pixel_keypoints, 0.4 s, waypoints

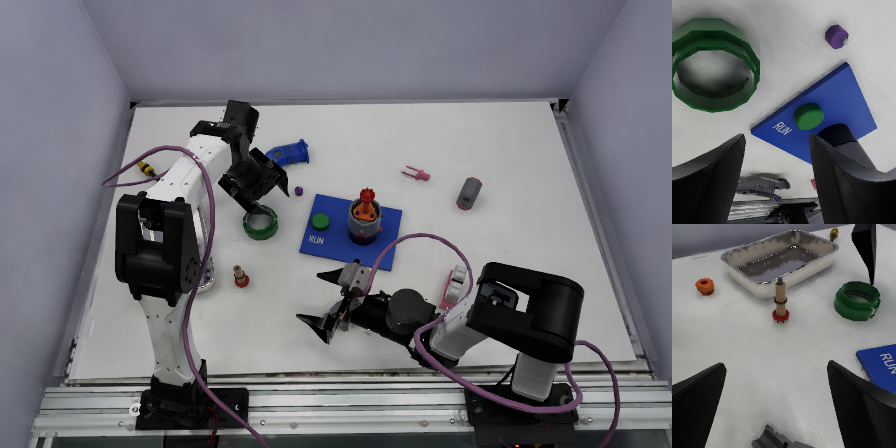R -43 135 911, -91 -36 20, 41 -79 45, 85. L -133 -51 1035, 19 28 94, 69 -72 8, 54. Camera 969, 1 -50 -87

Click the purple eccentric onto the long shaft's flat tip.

R536644500464646498490570501 L434400548455422548444468525
